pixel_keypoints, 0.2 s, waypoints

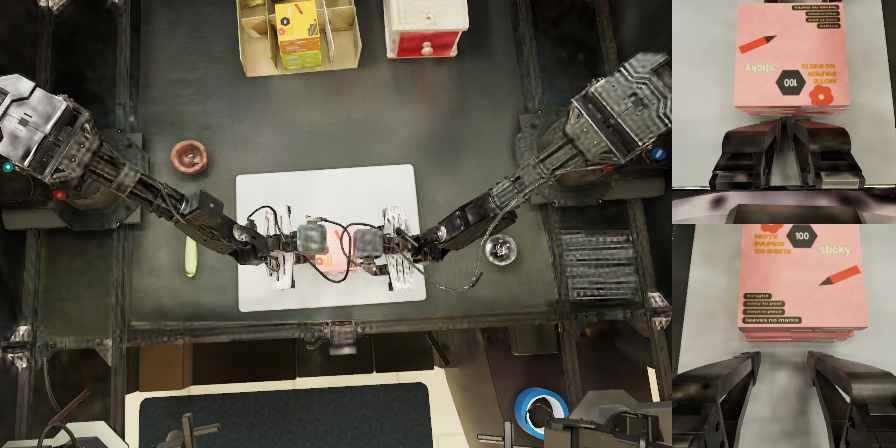R 58 62 989, -58 19 80, -7 -98 19, 39. L -51 53 991, 56 13 82, 6 98 -19, 4. Camera 1002, 0 -20 -98

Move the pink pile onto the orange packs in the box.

R568530500527569499525520500 L435530497475545498476532497
